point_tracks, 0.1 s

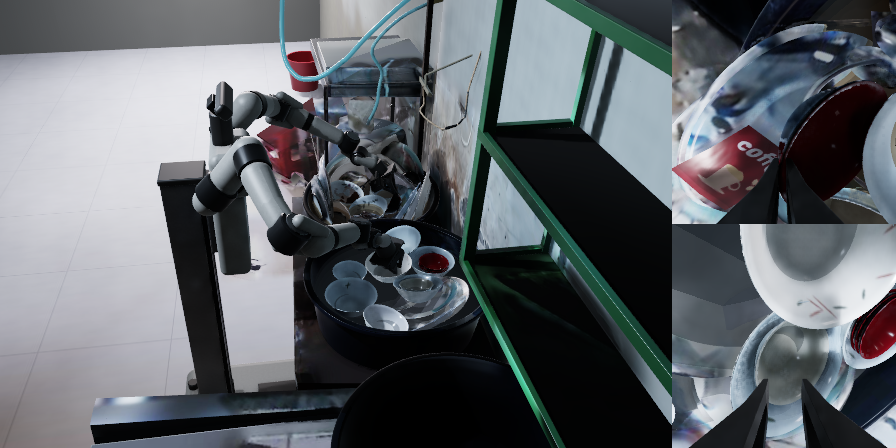R 181 134 1816, 38 62 68, 55 -75 38, 21. L 215 -114 2181, 59 74 31, -77 42 48, 4. Camera 1352, 0 -83 -56
0: (383.1, 244.4, 1.734)
1: (392.7, 273.7, 1.808)
2: (399.6, 263.1, 1.824)
10: (376.5, 166.8, 2.144)
11: (392.7, 193.9, 2.187)
12: (398.3, 190.9, 2.175)

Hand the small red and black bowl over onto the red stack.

0: (374.4, 239.1, 1.741)
1: (387.7, 266.3, 1.817)
2: (394.6, 254.9, 1.829)
10: (379.3, 157.6, 2.113)
11: (393.7, 185.9, 2.160)
12: (398.6, 183.6, 2.152)
